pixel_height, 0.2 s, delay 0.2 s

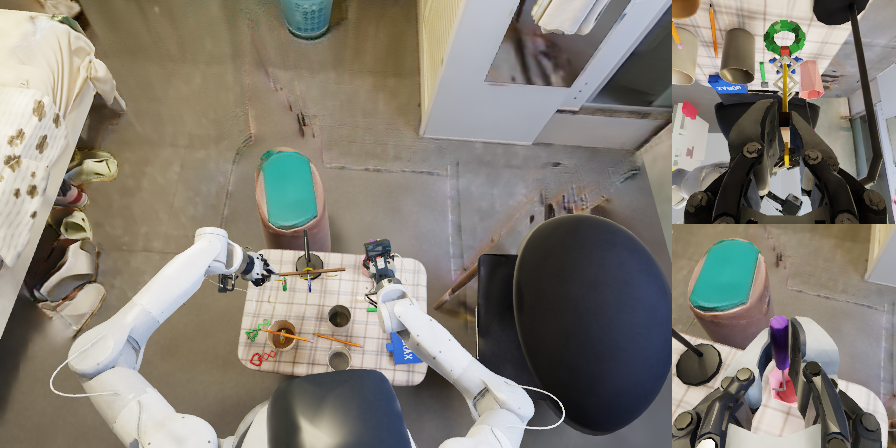R 129 1184 484, -21 30 93, 97 -1 23, 12. L -164 1187 390, 50 87 4, -8 0 100, 8. Camera 1433, 2 91 42, 100 -2 0

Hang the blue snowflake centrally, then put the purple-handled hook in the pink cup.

R373243204496503497488 L272275246500500500492
